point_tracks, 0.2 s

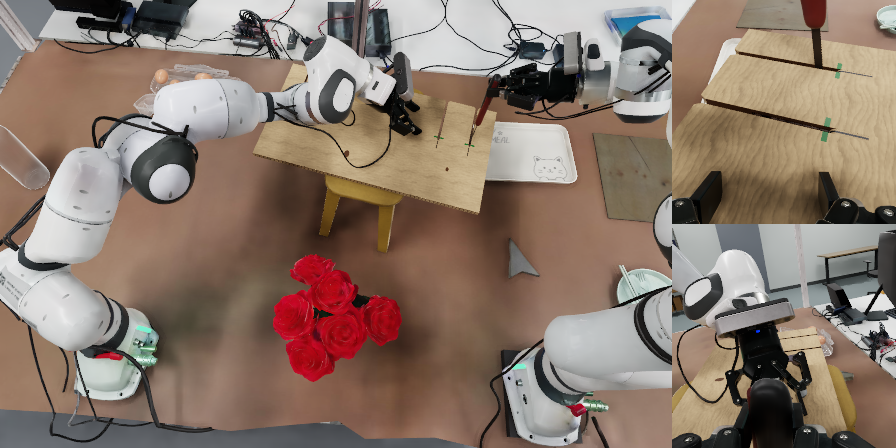R 360 -312 1042, -93 -7 36, 27 -80 54, 31. L 209 -269 1183, 73 30 61, -1 90 -44, 71. Camera 1196, 2 -44 -90
0: (551.6, 85.5, 0.999)
1: (492.8, 94.6, 1.028)
2: (494.8, 80.3, 1.056)
10: (386.1, 98.3, 1.109)
11: (418.1, 134.4, 1.163)
12: (415.6, 106.4, 1.203)

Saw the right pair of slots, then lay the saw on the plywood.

0: (558.0, 78.3, 0.966)
1: (497.7, 83.2, 1.006)
2: (498.5, 77.4, 1.016)
10: (385.1, 100.7, 1.121)
11: (416.4, 136.6, 1.175)
12: (414.0, 109.0, 1.215)
